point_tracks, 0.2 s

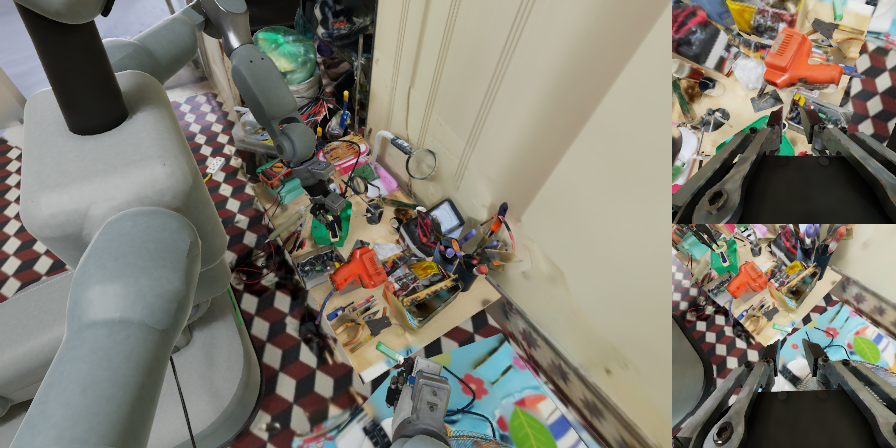R 145 298 656, 16 4 99, 96 21 -16, 32. L 3 21 989, 35 75 57, -65 63 -43, 23. Camera 955, 1 -62 -79
0: (415.0, 406.7, 0.538)
1: (396.9, 372.2, 0.661)
2: (423.7, 379.8, 0.652)
10: (321.9, 199.0, 0.921)
11: (332.4, 235.8, 0.980)
12: (341.8, 226.4, 0.998)

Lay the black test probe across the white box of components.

0: (415.0, 406.7, 0.538)
1: (396.5, 372.0, 0.661)
2: (424.1, 379.9, 0.652)
10: (321.0, 189.0, 0.942)
11: (331.0, 225.3, 1.002)
12: (340.1, 216.6, 1.020)
